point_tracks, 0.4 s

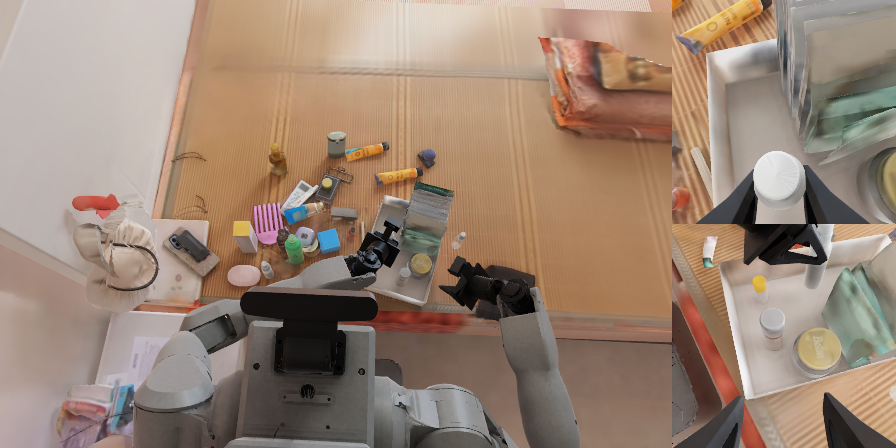R 296 148 1215, -58 -9 81, 55 -78 30, 49. L 154 42 1344, 38 -34 86, 85 49 -18, 27. Camera 1378, 0 -38 -93
0: (485.8, 289.3, 1.118)
1: (441.3, 290.6, 1.205)
2: (453.7, 269.3, 1.226)
10: (375.8, 254.5, 1.241)
11: (395.3, 242.1, 1.340)
12: (381.2, 234.2, 1.349)

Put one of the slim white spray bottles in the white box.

0: (485.7, 289.3, 1.119)
1: (441.3, 290.7, 1.205)
2: (453.7, 269.2, 1.226)
10: (376.6, 258.9, 1.264)
11: (391.8, 244.5, 1.365)
12: (385.9, 241.3, 1.369)
